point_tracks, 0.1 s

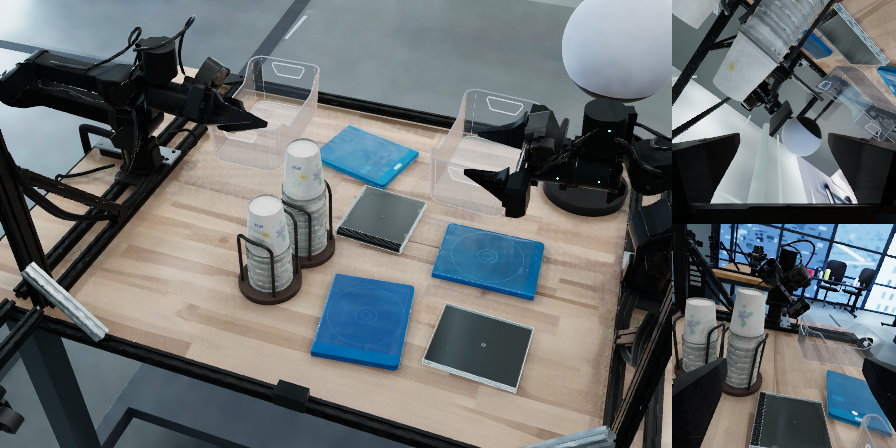R 215 -106 1150, -92 -17 36, 36 -75 56, 80. L -142 -176 1305, 94 28 -20, 22 -2 98, 80. Camera 917, 0 -75 -66
0: (560.2, 165.2, 1.107)
1: (470.3, 177.5, 1.122)
2: (486.9, 131.5, 1.178)
10: (190.2, 104.1, 1.329)
11: (262.4, 124.6, 1.354)
12: (243.6, 118.0, 1.256)

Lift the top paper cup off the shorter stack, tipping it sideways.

0: (543.9, 154.9, 1.088)
1: (453.3, 171.7, 1.108)
2: (470.0, 122.1, 1.159)
10: (189.9, 104.2, 1.325)
11: (263.2, 120.8, 1.349)
12: (242.2, 124.8, 1.255)
